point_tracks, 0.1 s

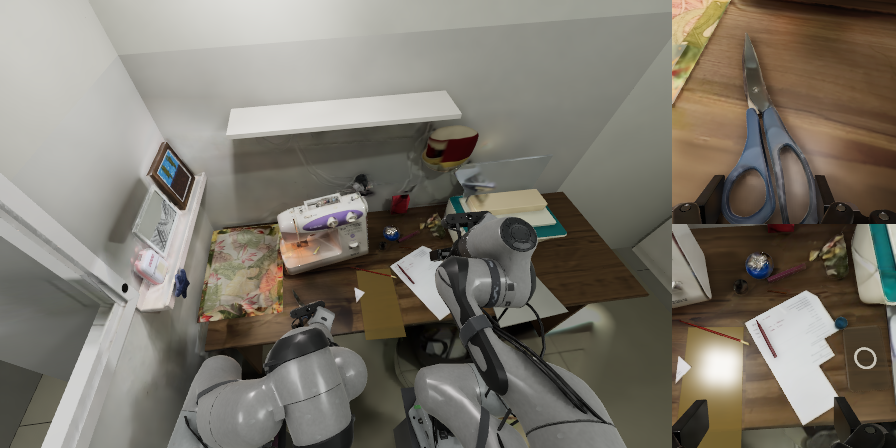R 339 97 909, 0 22 97, 100 -8 2, 88. L -104 374 1184, -18 6 98, 94 -28 19, 66. Camera 1159, -3 -63 -77
0: (466.4, 251.2, 0.792)
1: (431.5, 258.3, 0.907)
2: (467.5, 255.1, 0.910)
10: (312.7, 328.5, 1.066)
11: (319.8, 316.4, 1.192)
12: (298.7, 323.8, 1.176)

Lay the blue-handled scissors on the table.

10: (313.5, 328.0, 1.068)
11: (322.8, 315.2, 1.195)
12: (297.4, 323.9, 1.176)
